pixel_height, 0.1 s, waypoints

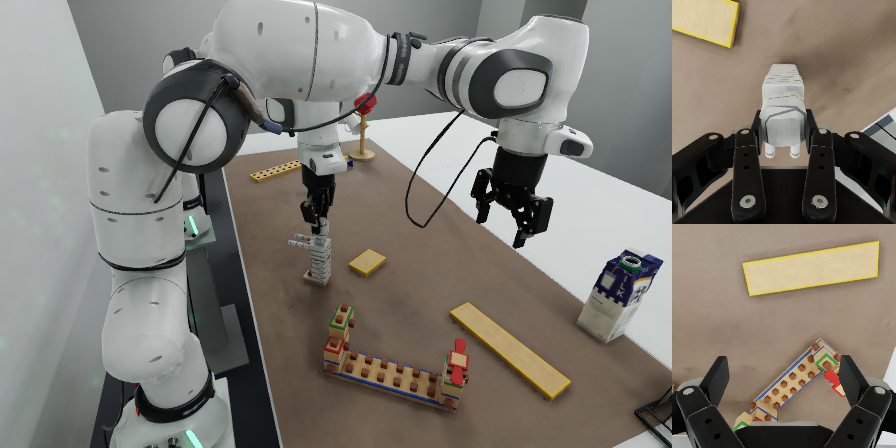R 298 369 554, -1 100 0, 39 0 -92, 87. L -42 465 743, -1 100 1, -40 0 -92, 37. Camera 647, 0 53 85, 100 0 0

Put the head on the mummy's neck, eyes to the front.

R498235277500500500501 L319227176500499499463
